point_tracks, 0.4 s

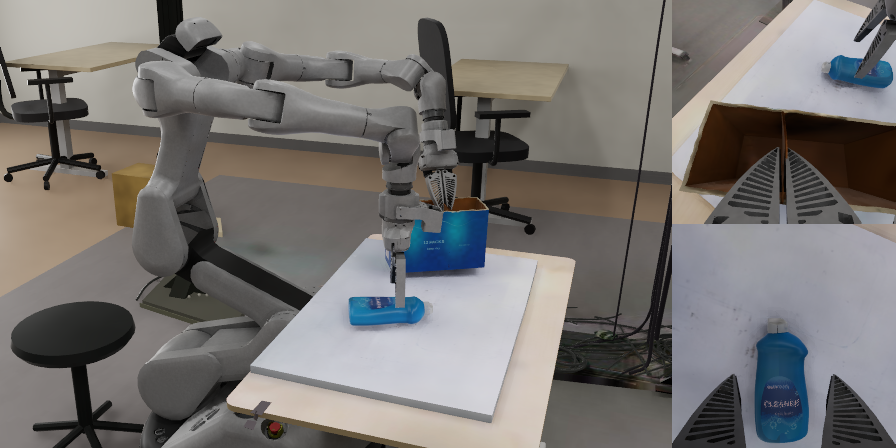R 140 153 1756, 0 94 34, 2 34 -94, 118. L 285 -33 2006, 10 99 -11, -98 8 -20, 4. Camera 822, 0 -94 -34
0: (398.5, 242.0, 1.715)
1: (394.4, 278.7, 1.820)
2: (400.4, 304.2, 1.691)
10: (439.5, 166.6, 2.020)
11: (440.6, 211.9, 2.004)
12: (449.4, 211.2, 2.009)

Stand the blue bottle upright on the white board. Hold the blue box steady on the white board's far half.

0: (397.4, 255.2, 1.729)
1: (393.3, 290.4, 1.836)
2: (399.1, 317.2, 1.705)
10: (439.6, 166.6, 2.020)
11: (441.1, 211.9, 2.005)
12: (448.9, 211.3, 2.009)
